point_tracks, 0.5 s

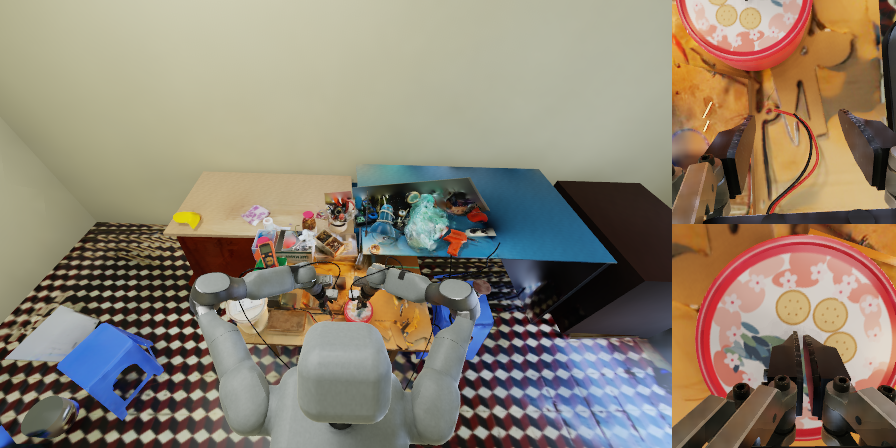R 108 420 1326, -19 68 71, 5 -72 69, 7. L -23 397 1249, 32 67 67, -4 72 -69, 54. Camera 1317, 1 -69 -72
0: (364.3, 296.7, 1.240)
1: (357.8, 310.9, 1.316)
2: (357.7, 305.7, 1.335)
10: (322.0, 296.2, 1.168)
11: (330.7, 316.1, 1.223)
12: (331.5, 301.3, 1.274)

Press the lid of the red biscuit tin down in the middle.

0: (378.1, 297.1, 1.174)
1: (371.0, 317.0, 1.233)
2: (370.2, 301.8, 1.286)
10: (322.0, 296.2, 1.168)
11: (330.7, 316.1, 1.223)
12: (331.5, 301.4, 1.274)
